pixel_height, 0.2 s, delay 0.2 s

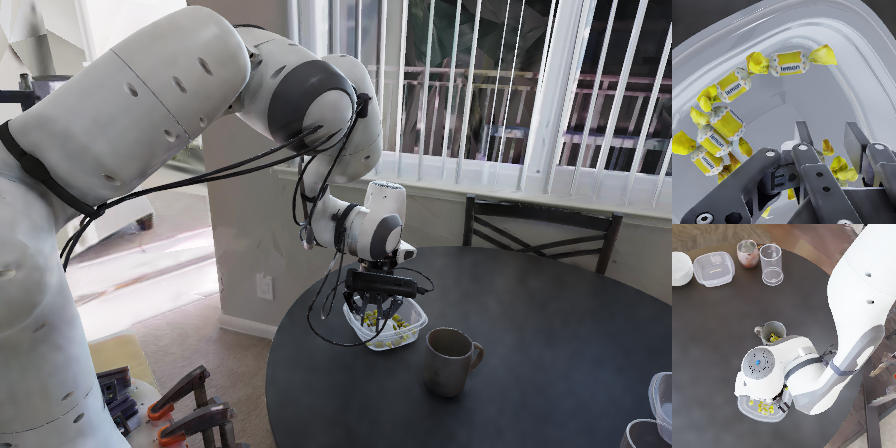R 90 641 844, -5 100 -1, -99 -5 16, 30. Camera 660, 1 42 91, 100 -2 0

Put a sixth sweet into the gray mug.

R370325018501499499496
